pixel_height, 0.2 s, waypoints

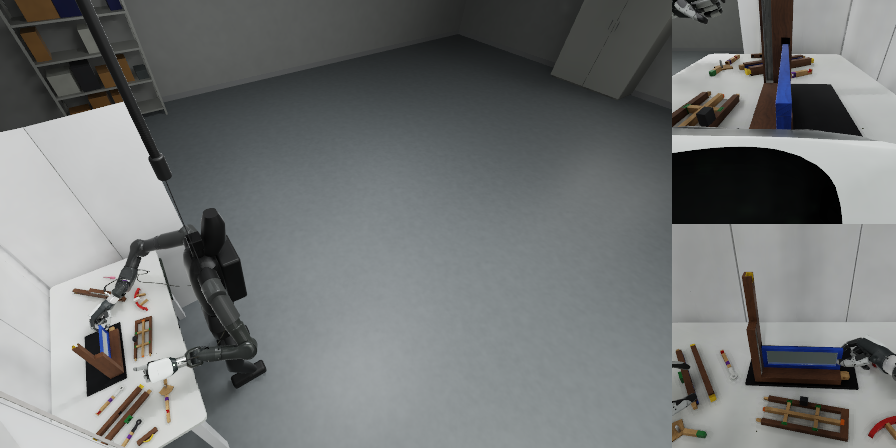R -1218 1622 801, 49 24 -84, -86 -1 -51, 10, tips -57 137 170, -52 170 165, -41 122 106, -58 127 97, -85 124 93. L -879 1522 580, -88 44 16, -44 -67 -59, 55, tips -5 114 189, -5 190 182, 5 124 115, 24 130 113, 45 130 116. Camera 1692, 0 72 70, 100 0 0

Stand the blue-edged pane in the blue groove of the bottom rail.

R104330069500500500490t500500500i500500500 L143366170500500500498t500500500i500500500
